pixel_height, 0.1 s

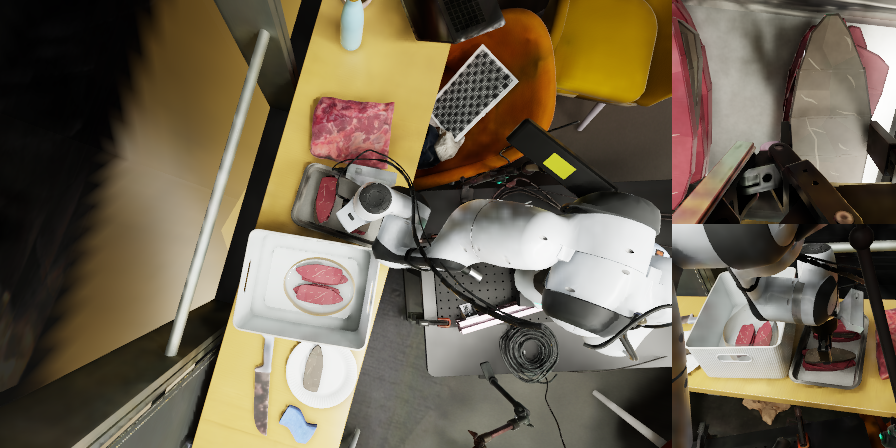R 82 1119 83, 0 100 1, 98 0 -19, 56. Camera 1175, 0 100 3, 100 0 0

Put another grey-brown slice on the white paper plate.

R365209097500502500478
